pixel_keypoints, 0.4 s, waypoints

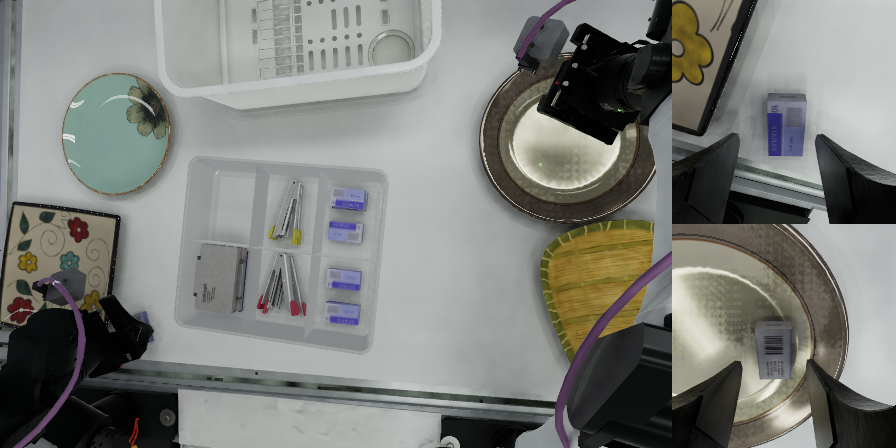R 321 -160 609, -9 -25 97, 39 -90 -19, 51. L -330 175 759, 6 -31 95, 93 -32 -17, 60. Camera 707, -20 -2 -98

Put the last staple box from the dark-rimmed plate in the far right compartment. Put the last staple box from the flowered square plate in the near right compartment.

R812315536735351529759279530 L258728512321646507276667510
